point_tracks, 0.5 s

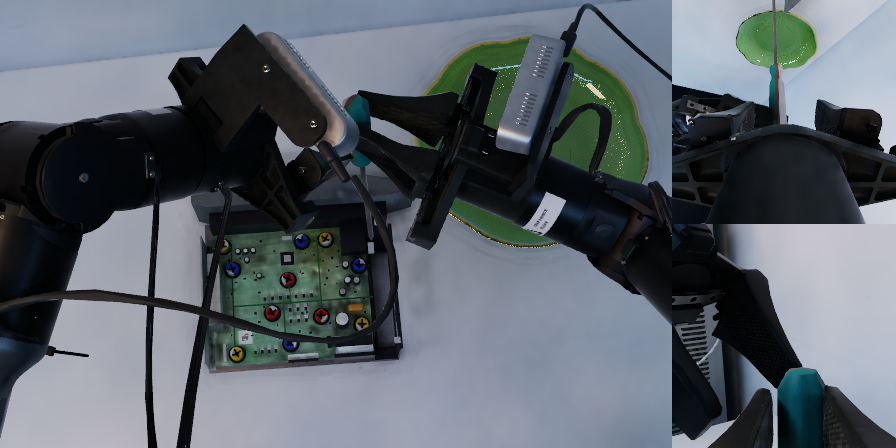R 21 -79 687, -92 -38 -3, 36 -88 31, 20. L -20 -67 679, 61 -17 78, -59 -75 29, 58. Camera 960, 0 -32 -95
0: (514.5, 179.6, 0.690)
1: (354.7, 140.2, 0.681)
2: (373.7, 93.9, 0.693)
10: (187.4, 150.0, 0.586)
11: (277.3, 93.4, 0.691)
12: (339.8, 171.7, 0.668)

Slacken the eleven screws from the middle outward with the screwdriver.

0: (520.1, 173.2, 0.684)
1: (365.2, 117.9, 0.676)
2: (375.2, 94.7, 0.682)
10: (192.8, 148.6, 0.583)
11: (286.4, 94.1, 0.687)
12: (347.0, 172.0, 0.663)
